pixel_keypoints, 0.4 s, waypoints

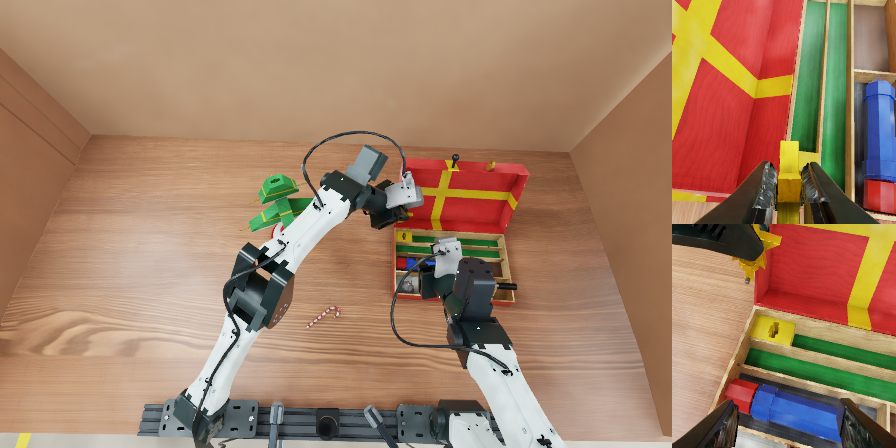R 215 83 777, -14 -46 88, 98 -16 7, 49. L 166 -24 826, 76 27 60, 3 90 -44, 9. Camera 862, -1 -45 -89

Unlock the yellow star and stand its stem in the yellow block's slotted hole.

R616602499577557498608549499 L543479550574510546574500541
